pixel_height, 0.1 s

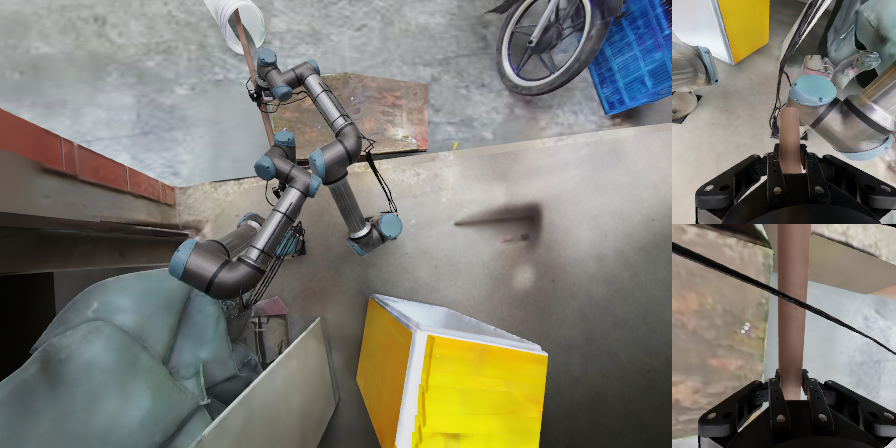R -270 1239 762, -26 96 -5, -94 -27 -22, 35. L -104 1107 223, -1 82 -57, -95 -18 -24, 35. Camera 1539, 9 99 11, 100 -9 0

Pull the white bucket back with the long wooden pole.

R259100281512497494466 L289200364512497494465
